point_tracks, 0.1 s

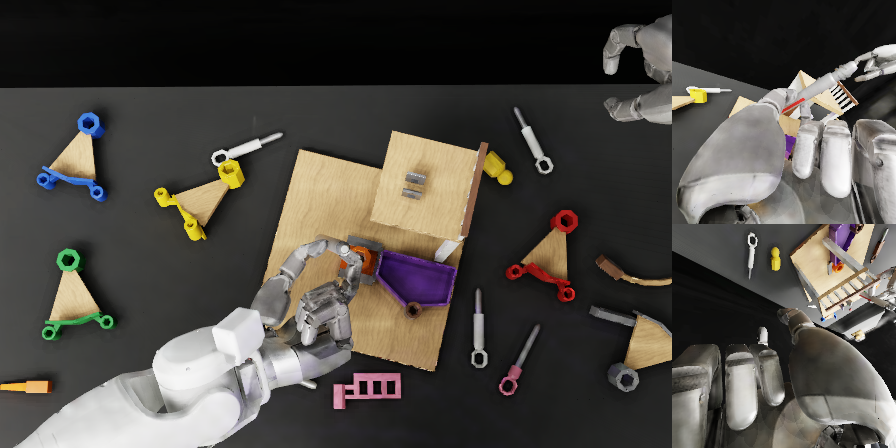R 308 -153 828, -26 17 95, -8 98 -20, 30, tips -50 -75 196, -46 -112 196, -26 -77 96, -8 -80 90, 10 -86 79. L -3 27 856, 32 -95 2, 93 31 18, 13, tips -44 84 190, -43 105 191, -25 79 99, -6 81 93, 14 87 84. Camera 1030, 0 -20 -98
0: (691.1, 42.1, 0.714)
1: (614.0, 64.9, 0.833)
2: (613.9, 107.3, 0.823)
3: (-0.050, -0.075, 0.196)
4: (-0.046, -0.112, 0.196)
5: (-0.026, -0.077, 0.096)
6: (-0.008, -0.080, 0.090)
7: (0.010, -0.086, 0.079)
10: (300.1, 347.6, 0.854)
11: (346.7, 252.4, 0.859)
12: (320.0, 243.6, 0.853)
13: (-0.044, 0.084, 0.190)
14: (-0.043, 0.105, 0.191)
15: (-0.025, 0.079, 0.099)
16: (-0.006, 0.081, 0.093)
17: (0.014, 0.087, 0.084)

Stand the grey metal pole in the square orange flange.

0: (691.0, 42.2, 0.714)
1: (613.8, 64.1, 0.833)
2: (613.8, 108.2, 0.823)
10: (313.3, 345.7, 0.848)
11: (352.2, 247.3, 0.859)
12: (335.6, 242.2, 0.857)
14: (-0.043, 0.104, 0.190)
